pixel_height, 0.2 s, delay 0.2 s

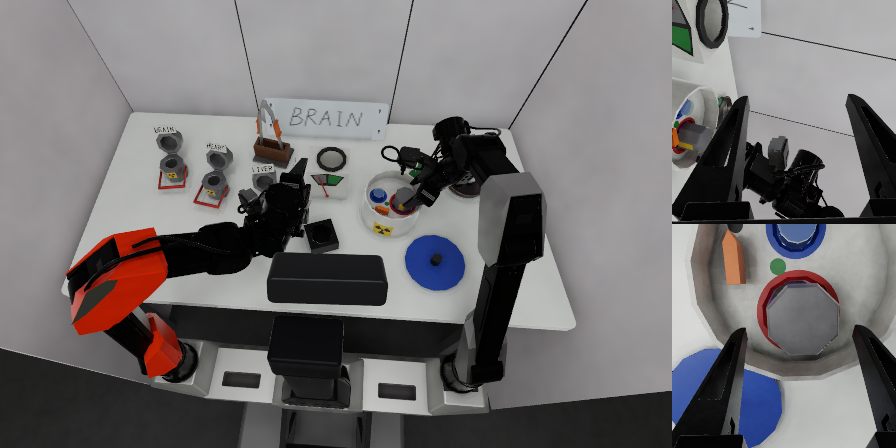R 208 769 503, -42 89 15, 36 1 93, 65. L -45 625 443, 23 25 94, -6 -96 27, 62. Camera 899, 2 88 48, 100 -2 0

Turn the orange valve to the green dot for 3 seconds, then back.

R387198144495496479501 L306178274500500500501
